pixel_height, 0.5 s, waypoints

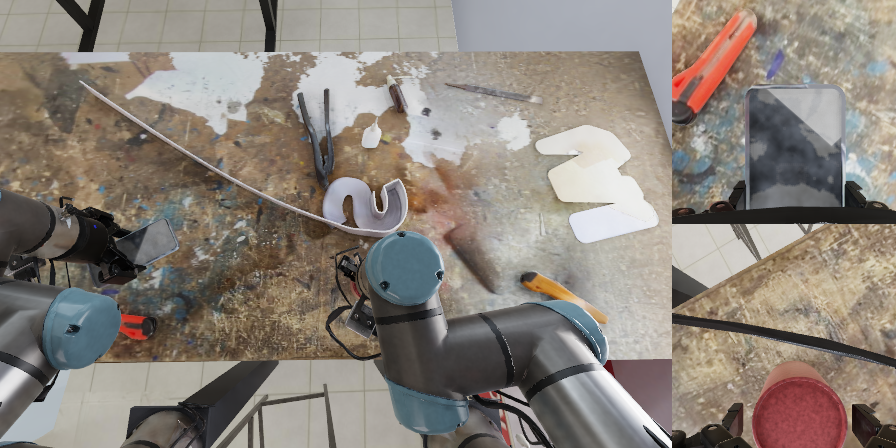R 75 601 28, 0 100 -1, -87 1 48, 88. L -411 591 92, 0 100 0, -49 0 87, 78. Camera 682, 1 97 25, 100 -1 0

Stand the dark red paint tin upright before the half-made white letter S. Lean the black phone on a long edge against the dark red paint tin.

R374282132469554504500 L133252091500500500478
